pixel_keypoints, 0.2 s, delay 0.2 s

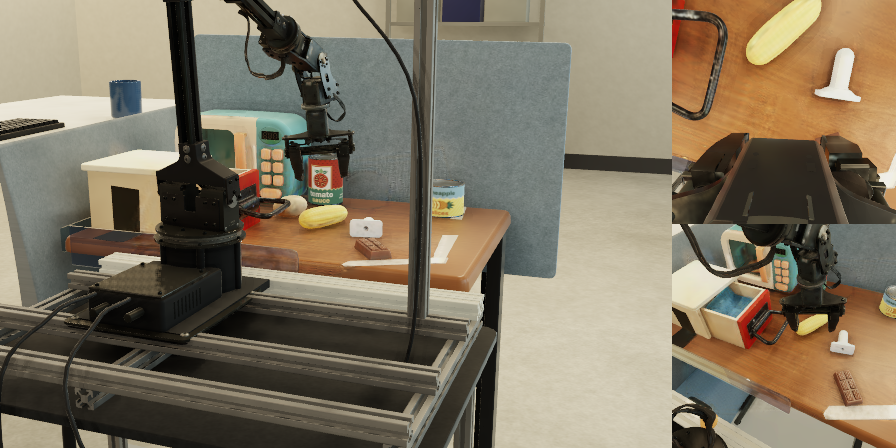R -20 -73 1144, 5 95 31, 100 -6 1, 49. Camera 311, 0 -97 -24

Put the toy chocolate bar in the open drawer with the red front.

R526333473501467462549462475
